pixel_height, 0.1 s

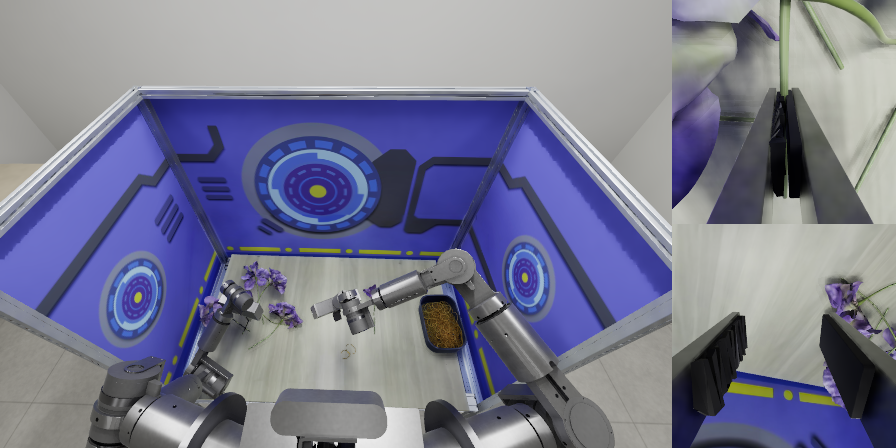R -46 1075 516, -23 92 31, -91 -9 -41, 41. L -408 1245 556, 1 100 5, 95 0 -30, 2. Camera 1312, -1 75 67, 100 2 0

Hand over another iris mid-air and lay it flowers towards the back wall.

R329309237500500500499 L250319064500500500498
